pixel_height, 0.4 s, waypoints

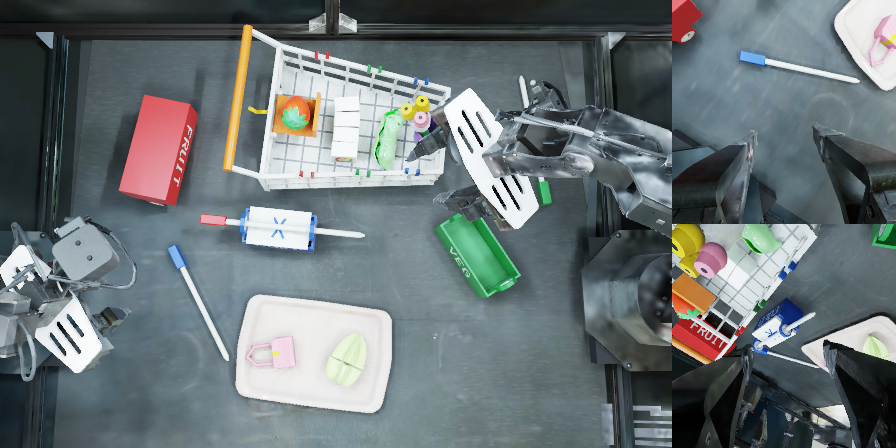R 117 651 146, -44 90 7, 53 32 -78, 52. L -274 707 2, 31 94 13, 67 -12 -73, 43. Camera 862, 1 99 14, 100 -1 0

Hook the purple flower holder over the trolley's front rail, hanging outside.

R453120207477549491499 L121263091536459510499
